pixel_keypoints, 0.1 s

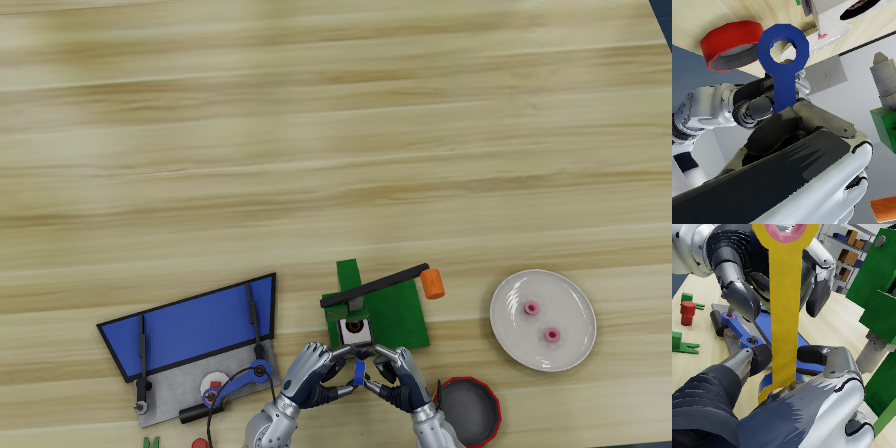R 40 223 873, -98 -16 14, 17 -98 9, 16, tips 10 80 134, 12 108 133, -1 78 86, -15 79 84, -29 84 78. L 34 221 840, 96 8 26, 6 -100 8, 27, tips -6 79 133, -8 120 132, 4 82 83, 18 84 81, 32 88 73. Camera 1030, -2 -43 -90

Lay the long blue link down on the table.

R601733500524720501526701499 L443716500522690501520741500t500501500i500499500
